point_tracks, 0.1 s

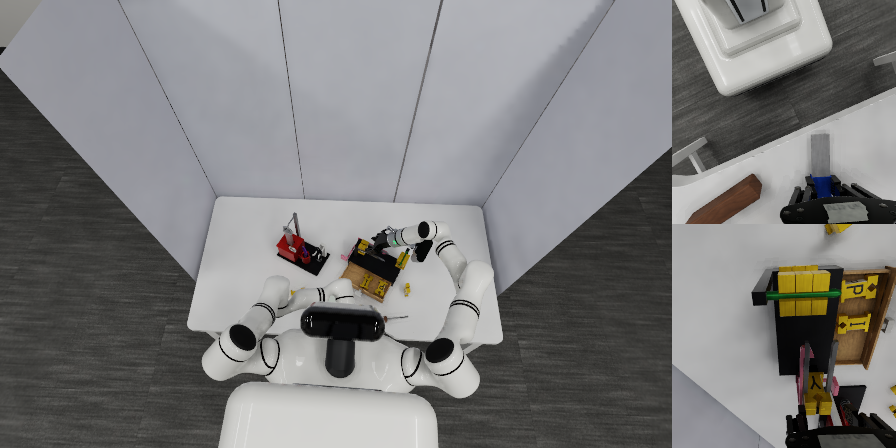R 135 76 1422, -47 18 86, -50 76 -42, 50. L 42 339 1461, 5 37 93, -91 -36 20, 22. Camera 1458, 0 -48 -88
0: (391.5, 239.9, 1.318)
1: (376.5, 237.2, 1.437)
2: (367.9, 251.8, 1.407)
10: (346.0, 307.5, 1.350)
11: (341.9, 310.6, 1.465)
12: (352.1, 315.1, 1.457)

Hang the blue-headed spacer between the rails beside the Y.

0: (392.3, 241.1, 1.317)
1: (376.4, 238.3, 1.434)
2: (368.2, 253.2, 1.404)
10: (346.0, 306.9, 1.343)
11: (343.2, 310.6, 1.458)
12: (350.8, 313.9, 1.452)
